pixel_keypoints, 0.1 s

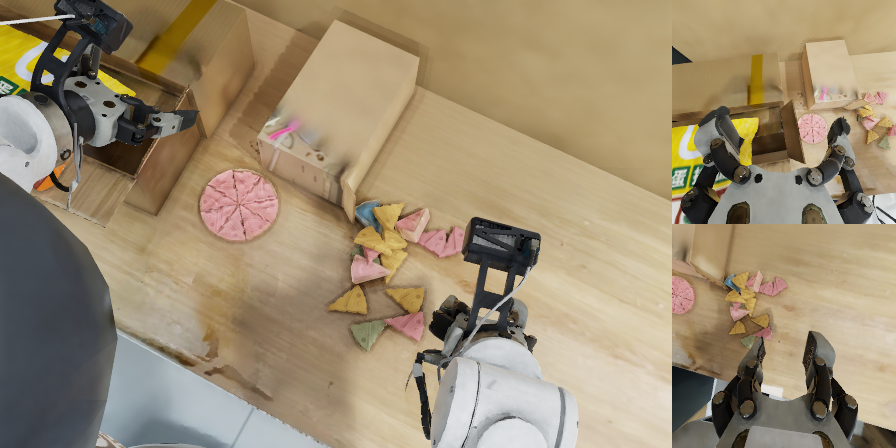R 154 95 852, 9 -26 96, 97 24 -3, 55. L -207 -154 869, 48 -42 77, 82 54 -22, 120. Camera 965, 0 -37 -93

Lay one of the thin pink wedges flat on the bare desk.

R638681519591619518653638521
